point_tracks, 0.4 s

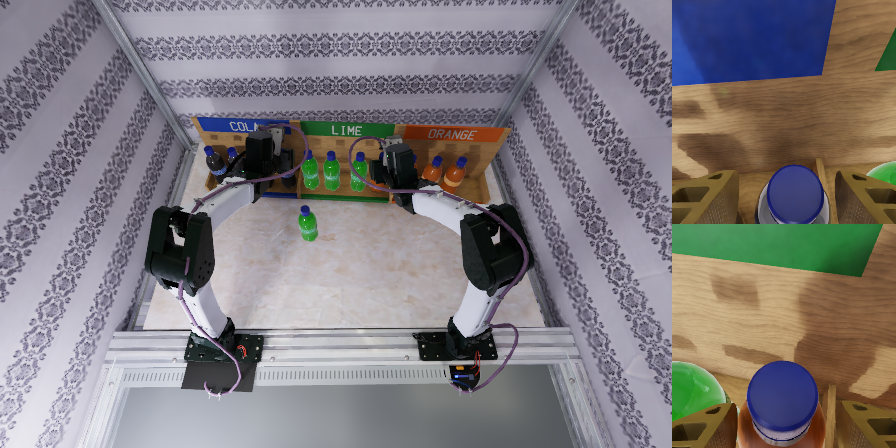R 147 -188 906, -12 -51 85, 99 -14 6, 48. L -169 -218 901, 14 -52 84, 99 14 -8, 48. Camera 848, -1 -49 -87
0: (395.4, 177.5, 0.804)
1: (373.0, 164.1, 0.904)
2: (394.8, 161.2, 0.908)
10: (267.5, 166.3, 0.800)
11: (291.5, 153.6, 0.899)
12: (269.9, 151.0, 0.904)

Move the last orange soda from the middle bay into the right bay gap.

0: (394.6, 172.8, 0.798)
1: (371.8, 158.0, 0.895)
2: (393.6, 155.0, 0.899)
10: (258.8, 167.8, 0.724)
11: (289.5, 150.3, 0.811)
12: (266.3, 147.0, 0.822)
